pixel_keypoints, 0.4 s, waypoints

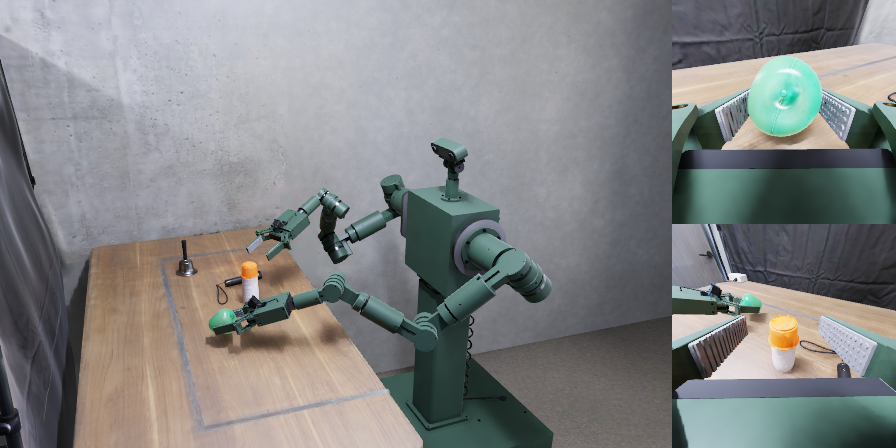R -254 98 1916, -60 58 -55, -77 -22 60, 84. L -330 287 1698, -93 29 21, 10 -34 93, 68. Base. Camera 906, 0 -94 -34

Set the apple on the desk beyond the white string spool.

R446513500434552499410538502 L447621533418625538408641549 B500500500
